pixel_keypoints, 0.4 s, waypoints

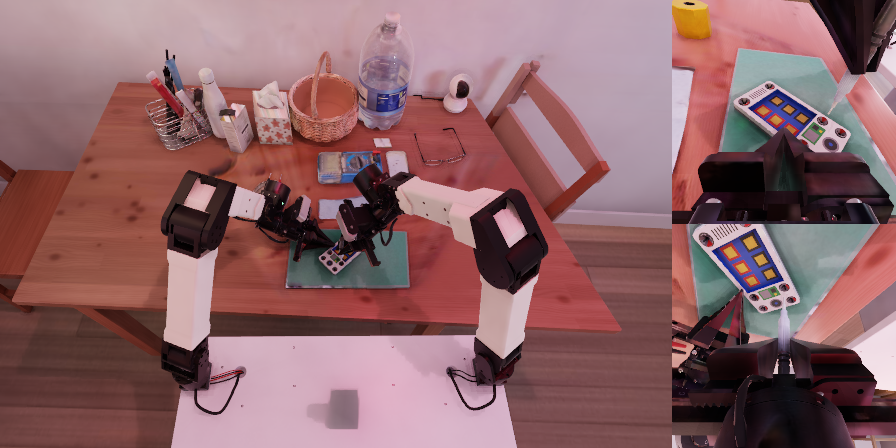R 13 60 931, -56 57 60, 33 82 -47, 11. L -15 52 1015, 88 39 26, -13 75 -65, 0. Camera 923, 2 -51 -86

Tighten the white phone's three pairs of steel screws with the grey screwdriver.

R536490520504534510509544516 L450505503493536507494527507
